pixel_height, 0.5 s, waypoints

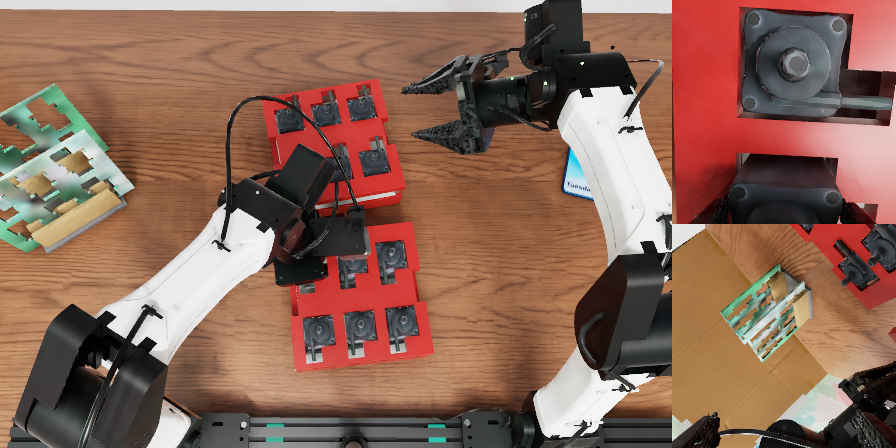R 106 645 373, -87 47 12, 31 72 -62, 56. L -30 802 217, 25 97 3, 13 0 -99, 41. Camera 903, 0 95 32, 100 0 0

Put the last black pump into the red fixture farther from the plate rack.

R416112258500500500499 L314264083501500499521
